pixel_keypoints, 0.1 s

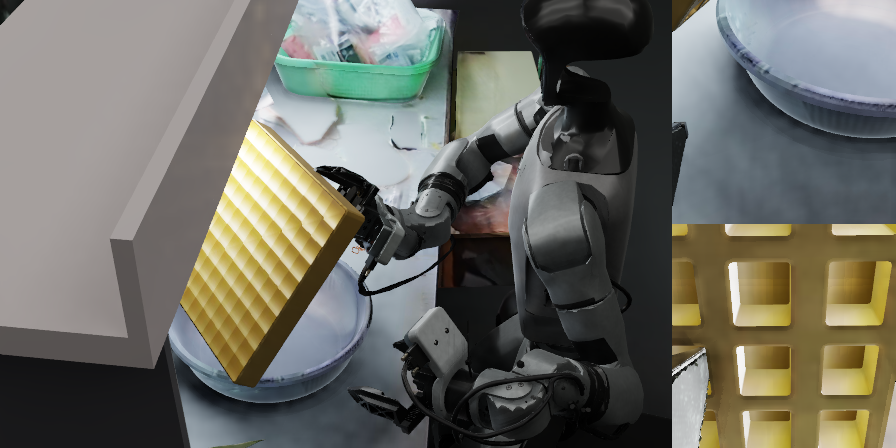R -32 -37 1115, -68 -27 -68, 54 -82 -21, 54. L 49 161 1043, -75 -14 65, 62 -49 61, 82. Camera 917, 0 -80 -60

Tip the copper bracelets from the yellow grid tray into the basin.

R545509502488455489507425503 L634757500
